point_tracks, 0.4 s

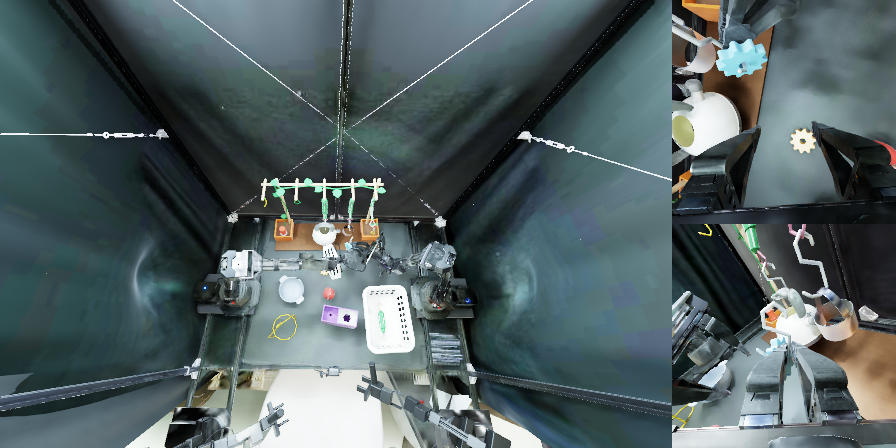R 81 99 1197, -86 -46 21, 44 -46 77, 3. L -1 174 1175, 25 6 97, 26 96 -13, 59. Camera 1254, 2 -44 -90
0: (374.4, 256.2, 1.172)
1: (351.5, 245.5, 1.188)
2: (353.3, 243.0, 1.206)
10: (329.0, 262.4, 1.059)
11: (338.0, 268.3, 1.170)
12: (333.7, 252.2, 1.180)

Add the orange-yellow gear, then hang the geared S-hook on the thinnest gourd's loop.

0: (374.4, 256.2, 1.172)
1: (351.7, 245.4, 1.189)
2: (353.2, 243.2, 1.205)
10: (325.8, 260.4, 1.092)
11: (330.5, 272.9, 1.192)
12: (327.8, 256.9, 1.219)
